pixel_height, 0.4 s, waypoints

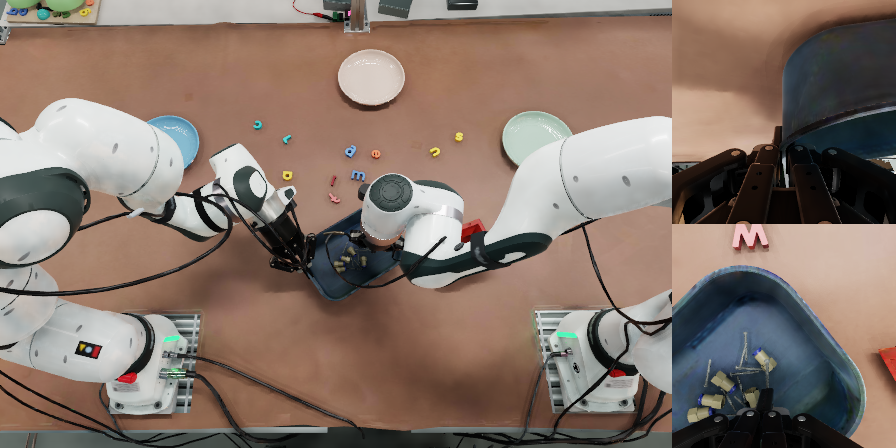R 76 967 271, 0 100 2, 98 1 -18, 1. L -86 974 212, 46 66 -59, 85 -14 50, 5. Camera 1034, -2 94 33, 100 2 0

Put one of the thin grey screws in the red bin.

R375248072498499499499 L309273059500500500495
